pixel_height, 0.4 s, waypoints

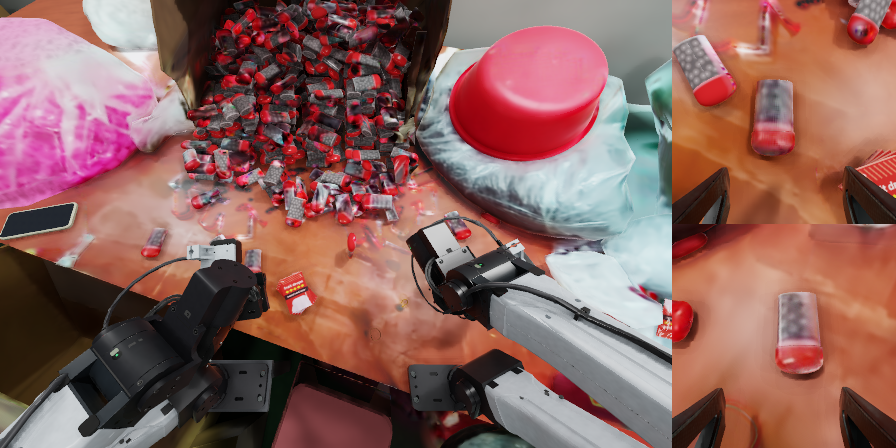R 274 498 130, 59 75 30, 41 4 -91, 69. L -178 480 122, -3 79 61, 99 -6 12, 68. Camera 555, 0 89 45, 100 0 0

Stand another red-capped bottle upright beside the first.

R481281056496499493499 L243282065502503508501
